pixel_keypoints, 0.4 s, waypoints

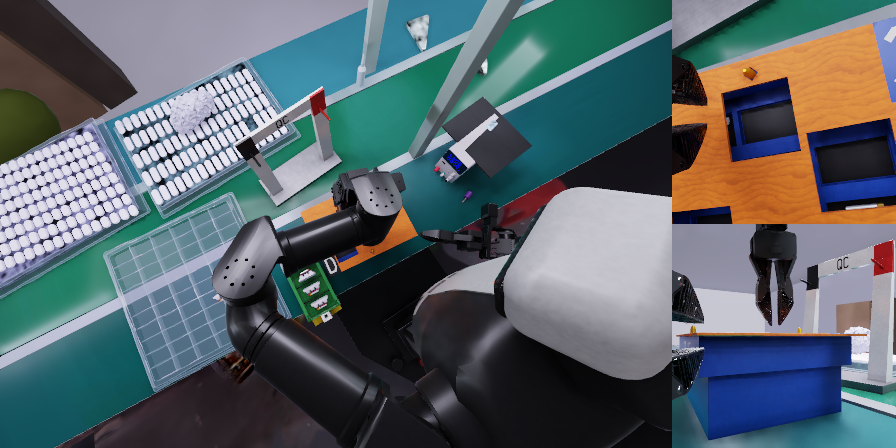R 275 32 823, -99 -15 3, 0 19 98, 20. L 5 -46 804, -16 16 97, 22 97 -12, 13. Camera 927, 0 -19 -98

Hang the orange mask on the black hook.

R626524500590514494585517505 L532437530529464526524450528
